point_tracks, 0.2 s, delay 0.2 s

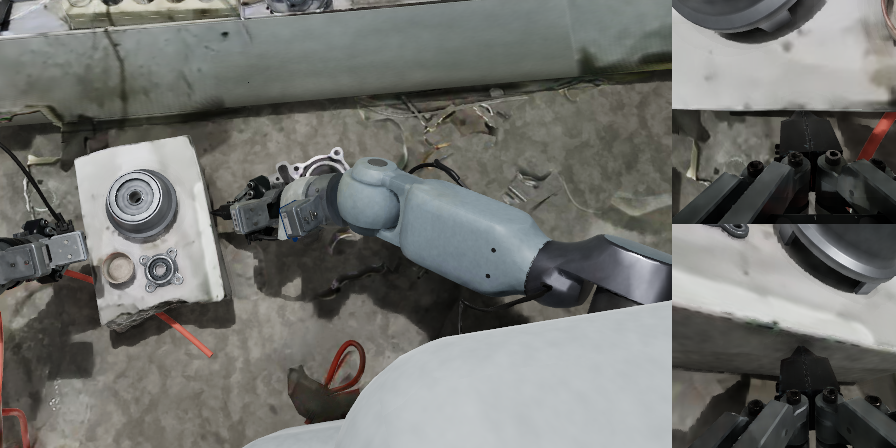R -189 -19 1139, -81 5 59, -23 -95 -23, 0. L -389 22 1127, 24 -16 96, 21 97 11, 0. Camera 1184, 0 -25 -97
0: (273.4, 207.0, 1.068)
1: (216.9, 218.1, 1.141)
2: (213.5, 205.9, 1.137)
10: (34.7, 254.2, 1.012)
11: (86.0, 244.7, 1.128)
12: (82.8, 232.2, 1.126)

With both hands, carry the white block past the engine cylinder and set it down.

0: (268.7, 206.9, 1.063)
1: (211.1, 217.6, 1.134)
2: (207.8, 205.4, 1.130)
10: (33.7, 258.0, 1.011)
11: (85.2, 248.9, 1.126)
12: (82.0, 236.3, 1.124)
